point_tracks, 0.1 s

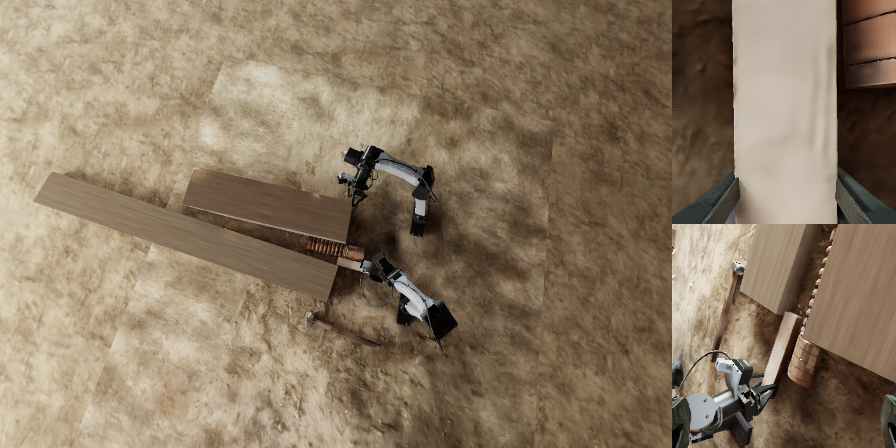R 72 -113 1118, -37 84 41, -14 -48 87, 98. L 181 240 1288, -37 8 92, 27 -94 19, 43. Camera 1339, 0 -21 -98
0: (362.8, 174.9, 1.069)
1: (354.6, 204.5, 1.067)
2: (349.5, 194.3, 1.169)
10: (383.1, 272.1, 1.177)
11: (371.9, 263.9, 1.294)
12: (369.0, 275.7, 1.282)

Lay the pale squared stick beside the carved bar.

0: (362.8, 175.0, 1.069)
1: (354.6, 204.5, 1.066)
2: (349.5, 194.3, 1.169)
10: (379.5, 271.4, 1.181)
11: (368.0, 267.2, 1.294)
12: (367.0, 270.9, 1.290)
